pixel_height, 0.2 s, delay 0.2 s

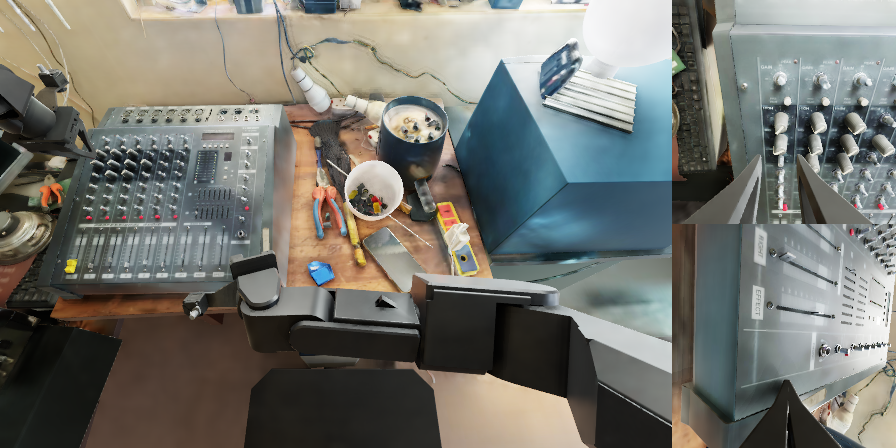R -148 497 209, -36 59 72, -9 -79 61, 0. L -483 427 403, 1 98 20, 100 -1 1, 28. Base. Camera 611, 0 87 50, 100 0 0

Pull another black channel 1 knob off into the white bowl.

R255266105498500498500 L084154180501500500501 B500500500
